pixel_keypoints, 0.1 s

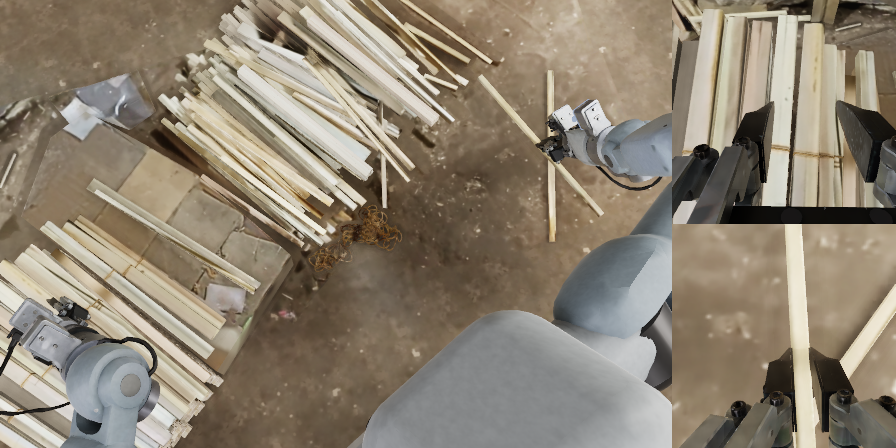R 442 -173 1497, -26 -13 96, 82 -56 15, 11. L -453 138 1067, -61 -18 77, 53 -82 23, 41. Camera 1437, 0 -28 -96

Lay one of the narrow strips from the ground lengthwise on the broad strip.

R718386487682389488689381487 L231669500221607501194661500
